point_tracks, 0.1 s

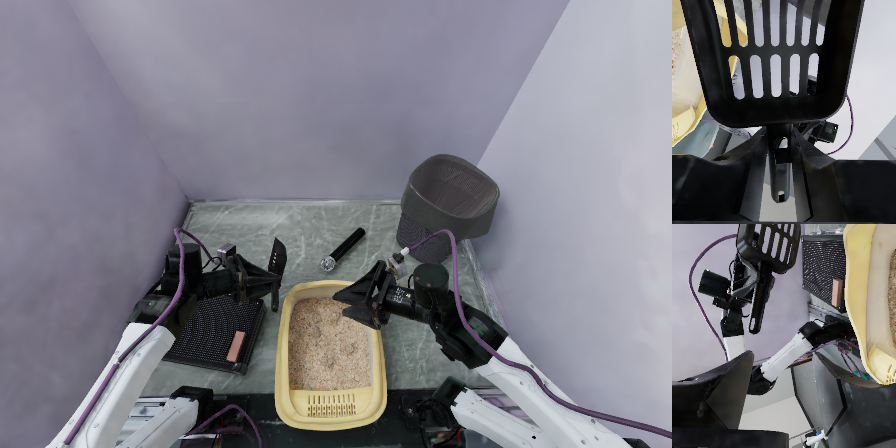R 18 165 562, -86 -11 51, 29 70 65, 61. L -143 132 614, 83 -11 54, 14 -90 -40, 22. Camera 858, 3 -63 -78
0: (400.0, 318.6, 0.502)
1: (339.2, 291.6, 0.536)
2: (349.5, 311.4, 0.589)
10: (218.3, 294.0, 0.549)
11: (274.4, 273.4, 0.606)
12: (273.5, 288.3, 0.623)

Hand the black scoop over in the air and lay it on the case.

0: (398.9, 325.0, 0.516)
1: (339.2, 311.7, 0.568)
2: (358.8, 325.2, 0.615)
10: (203.0, 304.3, 0.532)
11: (258.1, 289.2, 0.616)
12: (256.5, 296.6, 0.621)
